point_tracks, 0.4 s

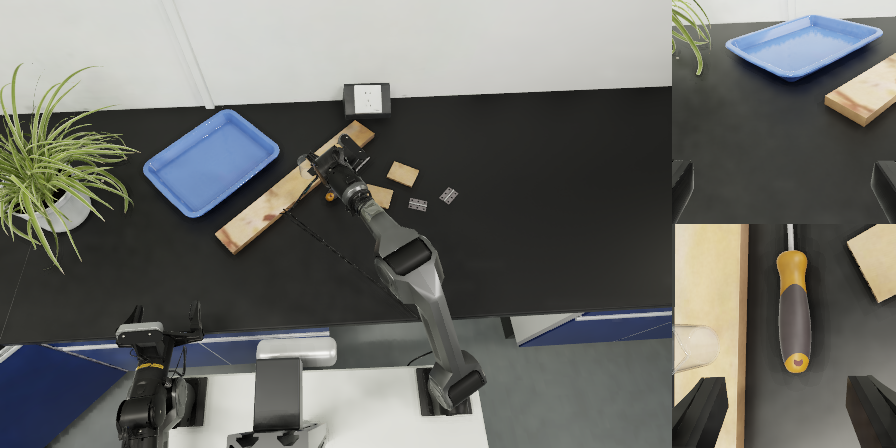R -7 -107 1022, 3 6 100, 75 66 -6, 54. L -363 183 860, -11 -69 72, 99 -5 10, 97. Camera 968, 0 -47 -88
0: (331.3, 173.7, 0.902)
1: (322.4, 172.9, 1.024)
2: (344.2, 191.7, 1.019)
10: (155.1, 361.2, 0.774)
11: (195.3, 307.2, 0.866)
12: (139.0, 311.1, 0.854)

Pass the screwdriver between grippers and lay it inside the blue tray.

0: (333.7, 176.2, 0.956)
1: (324.9, 175.3, 1.078)
2: (345.6, 193.0, 1.074)
